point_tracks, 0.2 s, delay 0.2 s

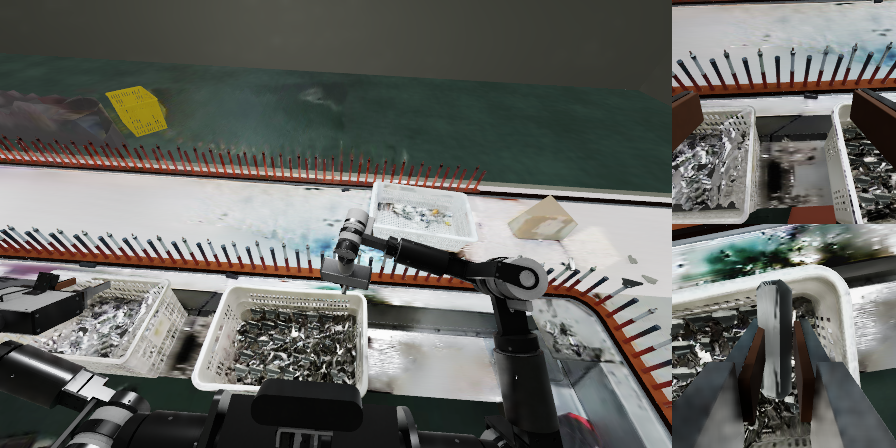R 32 205 894, 2 49 87, 97 19 -13, 13. L -565 137 615, 4 -14 99, 100 9 -3, 74. Camera 1191, 4 -70 -71
0: (346.0, 274.3, 0.789)
1: (340.8, 285.1, 0.896)
2: (350.5, 287.2, 0.892)
10: (24.8, 308.2, 0.497)
11: (107.1, 286.4, 0.614)
12: (66.8, 282.4, 0.617)

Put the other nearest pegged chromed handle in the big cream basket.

0: (324.0, 304.1, 0.789)
1: (323.0, 313.3, 0.893)
2: (328.9, 314.7, 0.890)
